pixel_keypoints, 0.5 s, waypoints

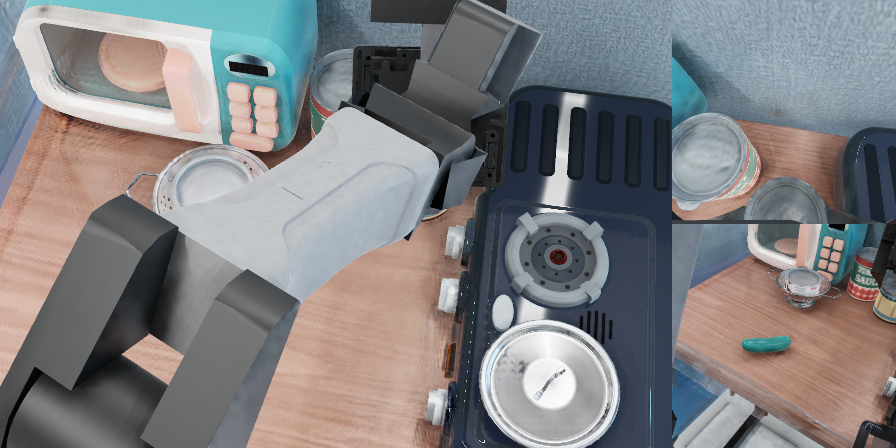R 69 -56 872, 3 -28 96, 100 4 -2, 62. Camera 793, 0 -48 -88

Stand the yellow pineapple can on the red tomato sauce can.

R584382379554294388612290385
